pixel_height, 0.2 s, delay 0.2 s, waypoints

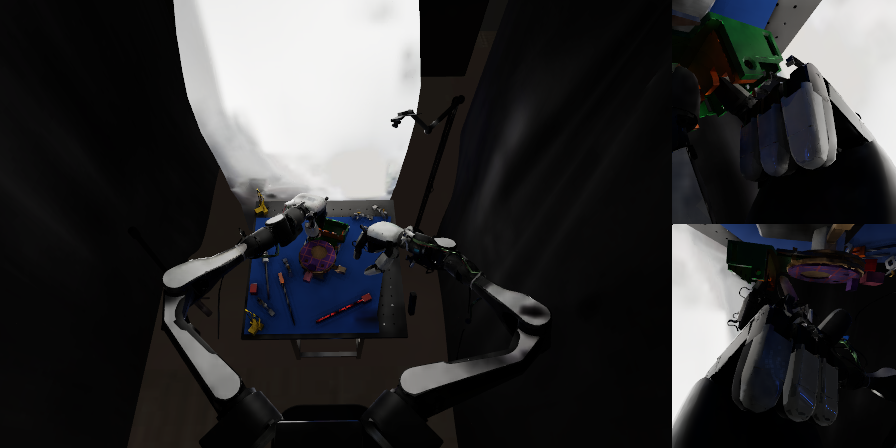R 79 1055 526, -82 29 -50, 51 -4 -86, 39, tips 46 106 67, 49 41 73, 27 75 4, 40 74 -11, 54 71 -26. L -51 1110 669, 66 72 -22, 31 0 95, 15, tips 31 -95 70, 28 -56 72, 13 -73 13, 26 -76 -3, 41 -77 -15. Camera 1206, 0 85 53, 100 0 0

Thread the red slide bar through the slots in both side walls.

R366281111504504491495t500500500i500500500 L319227115501499499505t500501500i500499500m500500500
